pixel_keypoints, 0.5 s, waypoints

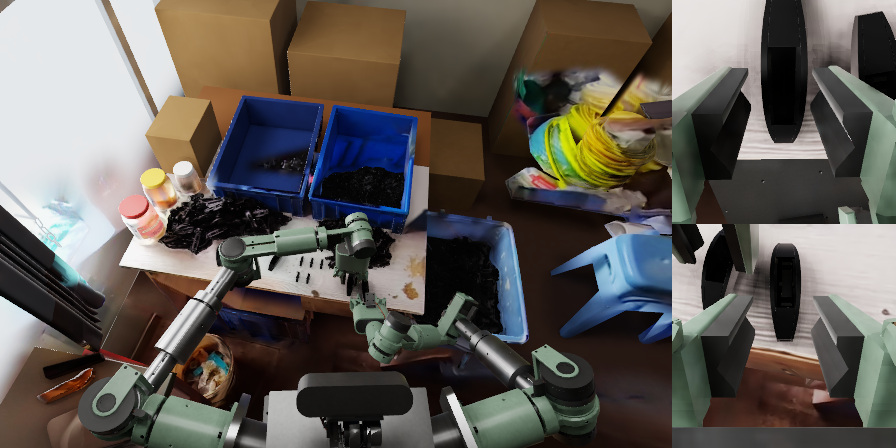R 93 226 1222, -2 -19 98, 100 -1 2, 30. L 45 181 1277, -2 56 82, 99 14 -7, 30. Camera 1188, 1 -56 -83

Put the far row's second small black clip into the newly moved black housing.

R535634500521611500540610500 L516552486521582487508579486
